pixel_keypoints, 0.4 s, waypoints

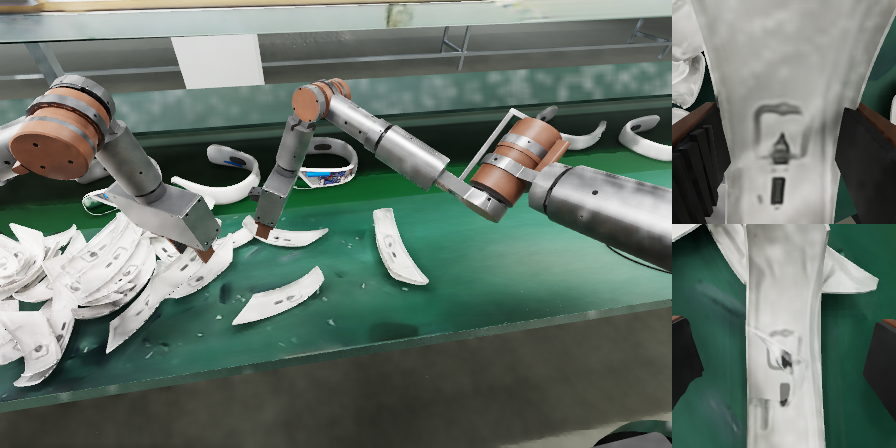R -147 -8 699, -36 64 67, 17 -67 73, 72. L -250 44 565, 7 61 79, 92 27 -29, 44. Base. Head -10 43. Camera 532, 0 -73 -68

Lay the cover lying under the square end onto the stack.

R445434500 L325471499372544500347531498 B500500500 E500500
